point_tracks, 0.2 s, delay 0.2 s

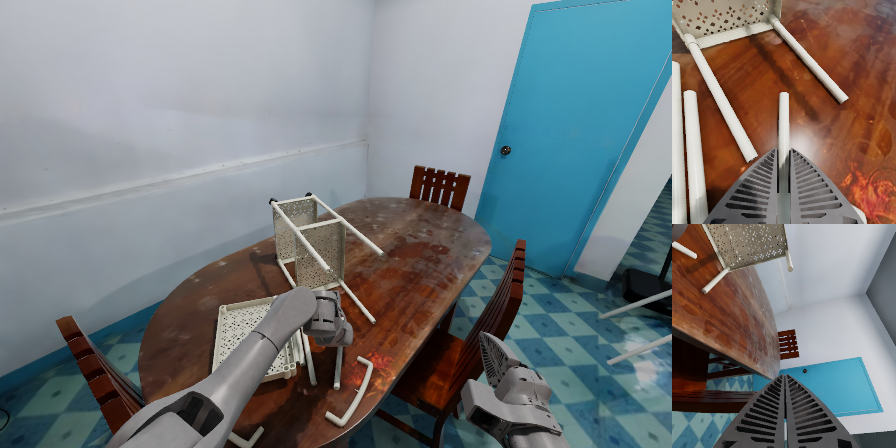R 325 246 586, 16 -34 93, 23 -90 -37, 0. L 13 365 845, 14 54 83, 99 -6 -13, 13. Base. Camera 728, 1 -89 -45
0: (510.8, 387.8, 0.475)
1: (484.3, 341.2, 0.590)
2: (488.3, 334.3, 0.583)
10: (334.8, 333.0, 0.746)
11: (345.5, 340.9, 0.843)
12: (335.0, 340.9, 0.847)
base: (0.000, 0.000, 0.000)

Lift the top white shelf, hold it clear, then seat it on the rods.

0: (504.4, 388.0, 0.478)
1: (474.3, 347.4, 0.599)
2: (486.7, 329.0, 0.579)
10: (333.3, 330.7, 0.743)
11: (341.8, 338.7, 0.842)
12: (335.4, 338.7, 0.844)
